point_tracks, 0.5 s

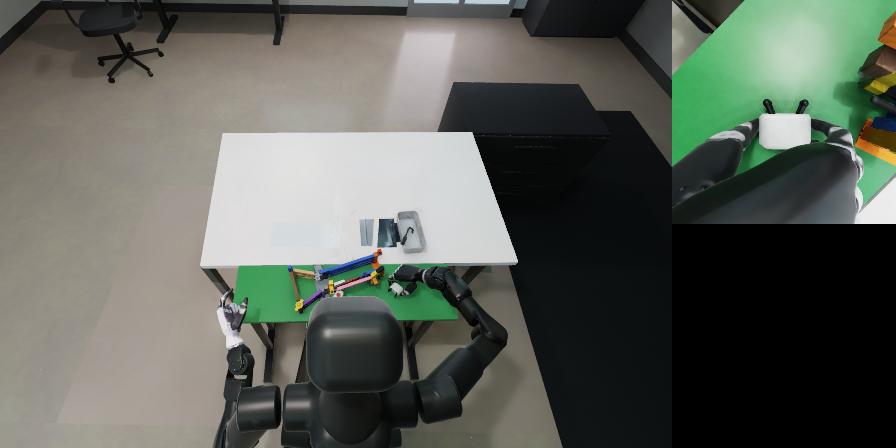R 235 258 1315, -25 73 64, -71 -59 38, 46, tips 2 83 169, 2 146 186, -10 96 122, -27 101 119, -48 106 117. L -330 241 1138, 46 -88 10, -86 -41 31, 54, tips -5 91 166, -4 160 173, 7 110 114, 24 113 115, 42 111 114. Camera 1249, 1 -56 -83
0: (407.8, 270.4, 1.238)
1: (402.5, 295.5, 1.302)
2: (389.3, 284.4, 1.328)
3: (0.002, 0.083, 0.169)
4: (0.002, 0.146, 0.186)
5: (-0.010, 0.096, 0.122)
6: (-0.027, 0.101, 0.119)
7: (-0.048, 0.106, 0.117)
10: (221.3, 327.3, 1.126)
11: (230.6, 289.9, 1.149)
12: (247.3, 300.3, 1.127)
13: (-0.005, 0.091, 0.166)
14: (-0.004, 0.160, 0.173)
15: (0.007, 0.110, 0.114)
16: (0.024, 0.113, 0.115)
17: (0.042, 0.111, 0.114)

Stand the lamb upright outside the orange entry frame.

0: (407.9, 270.4, 1.239)
1: (397.9, 291.5, 1.312)
2: (393.9, 288.1, 1.320)
10: (221.3, 327.4, 1.126)
11: (230.3, 289.7, 1.150)
12: (247.7, 300.5, 1.126)
13: (-0.005, 0.092, 0.166)
14: (-0.004, 0.159, 0.173)
